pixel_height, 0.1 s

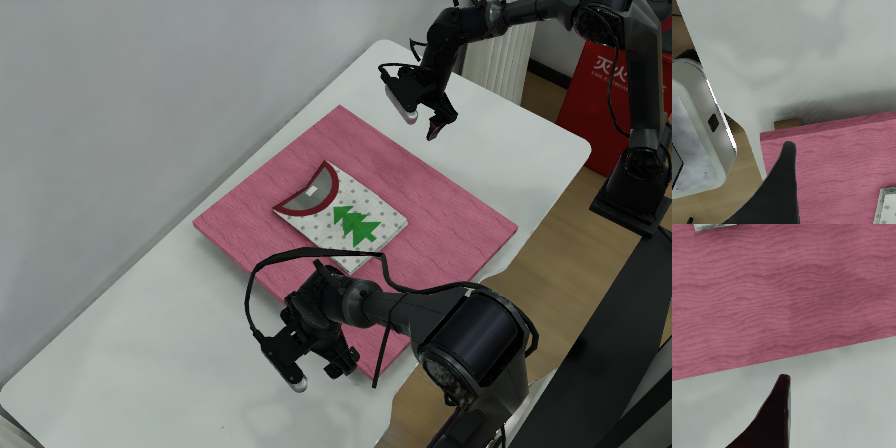R 150 1016 924, -14 99 -1, -61 -8 79, 79. L -35 1012 452, -6 99 12, -64 -13 76, 80. Camera 1222, -1 83 56, 100 1 0

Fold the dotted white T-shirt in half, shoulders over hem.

R429113213509501502501 L317379216497503510501
